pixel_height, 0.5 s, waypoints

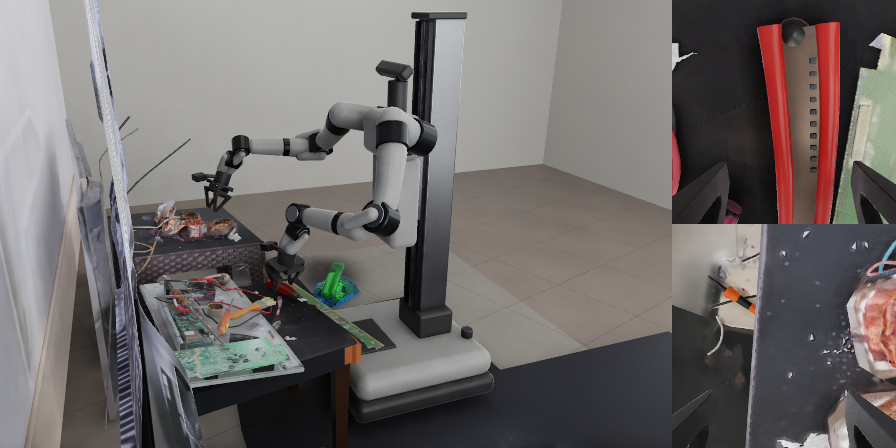R -449 688 2070, -34 91 -24, -57 0 82, 59. L -165 809 1673, -16 97 20, 74 -1 67, 59. Base. Camera 840, 0 34 94, 100 0 0

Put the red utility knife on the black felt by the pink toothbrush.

R213207152500500500501 L282285028500500500502 B500500500
